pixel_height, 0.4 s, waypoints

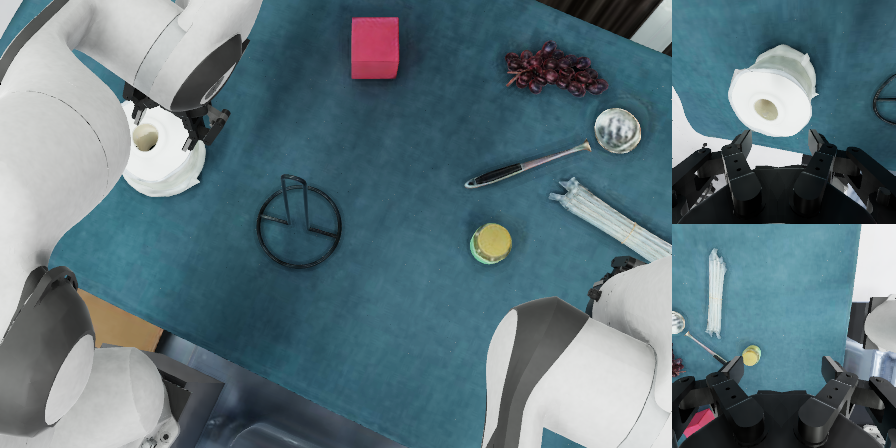R 283 942 66, -1 100 1, -41 1 -91, 85. L -233 1091 344, -39 88 -26, 86 25 -44, 64. Camera 1254, 0 98 19, 100 0 0

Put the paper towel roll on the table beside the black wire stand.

L165133167498501499500
